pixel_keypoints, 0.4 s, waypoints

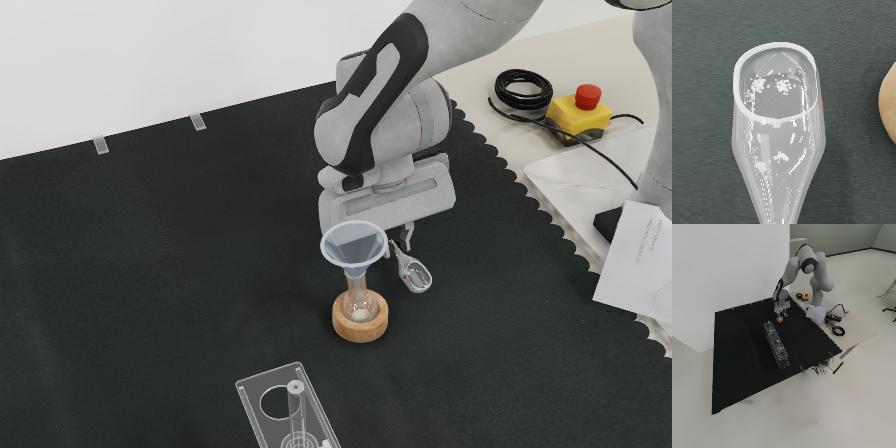R 86 33 1295, 18 92 35, -90 29 -31, 9. Camera 958, 0 -72 -69

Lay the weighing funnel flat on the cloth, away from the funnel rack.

R544368482566483481550491482
